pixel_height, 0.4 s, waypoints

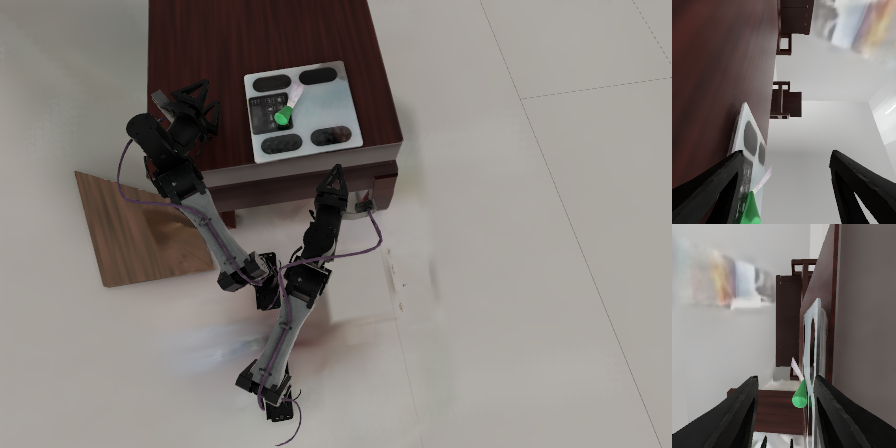R 4 644 320, 19 -8 98, 0 100 8, 39. L -288 611 501, 39 2 92, 0 -100 3, 62. Camera 1185, 0 95 30, 100 0 0

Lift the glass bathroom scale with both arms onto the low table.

R338174536498500500501 L209096574498501500499
